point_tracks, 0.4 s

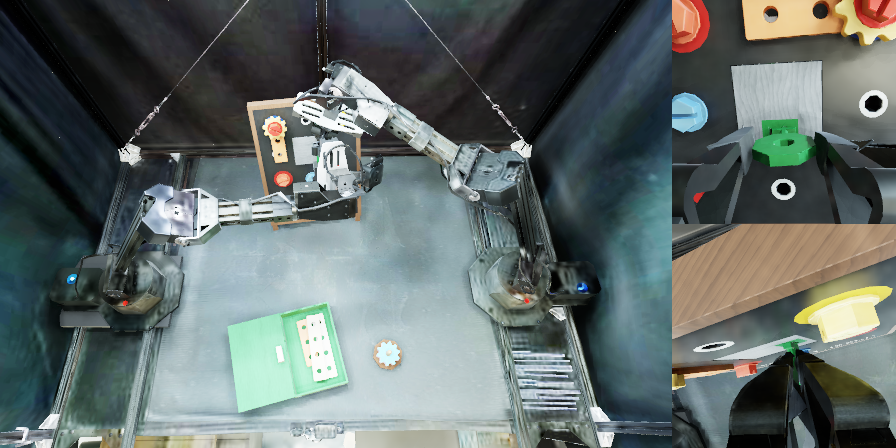R -33 -199 883, -20 19 96, 94 31 13, 0. L -45 -163 893, -27 -56 79, 0 -82 -58, 40. Camera 962, 0 -44 -90
0: (331.4, 113.3, 0.767)
1: (317.7, 136.4, 0.881)
2: (325.9, 139.3, 0.884)
10: (329.6, 178.0, 0.798)
11: (316.1, 142.2, 0.875)
12: (317.0, 165.8, 0.910)

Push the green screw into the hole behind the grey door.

0: (329.5, 113.9, 0.782)
1: (316.2, 137.1, 0.896)
2: (324.3, 139.9, 0.898)
10: (331.8, 182.3, 0.804)
11: (318.6, 152.6, 0.890)
12: (318.6, 160.3, 0.902)
